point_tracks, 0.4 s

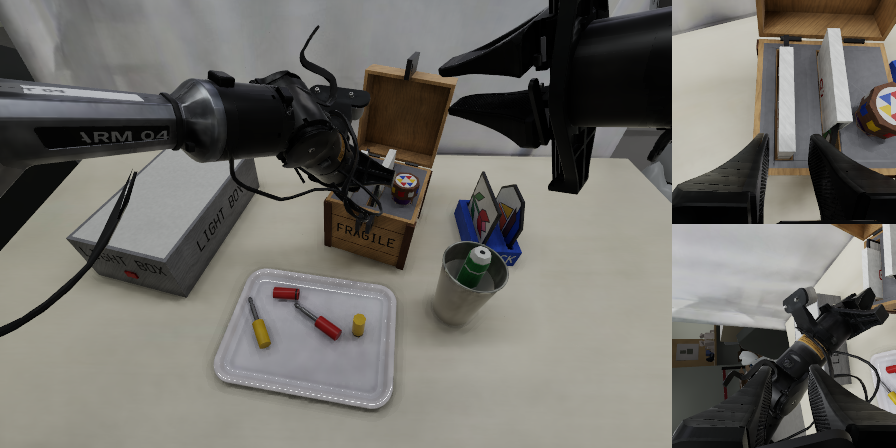R 101 -107 250, -62 -25 74, 37 74 56, 25. L 15 -76 509, 24 8 97, 93 28 -25, 27. Camera 492, 1 -68 -73
0: (690.7, 67.7, 0.161)
1: (462.6, 54.7, 0.238)
2: (471.2, 112.4, 0.263)
10: (325.1, 152.9, 0.392)
11: (360.3, 178.8, 0.503)
12: (331.9, 171.5, 0.514)

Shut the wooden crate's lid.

0: (690.7, 67.7, 0.161)
1: (462.4, 53.7, 0.237)
2: (471.4, 113.2, 0.263)
10: (346.8, 87.0, 0.326)
11: (400.8, 121.4, 0.424)
12: (367.8, 114.9, 0.444)
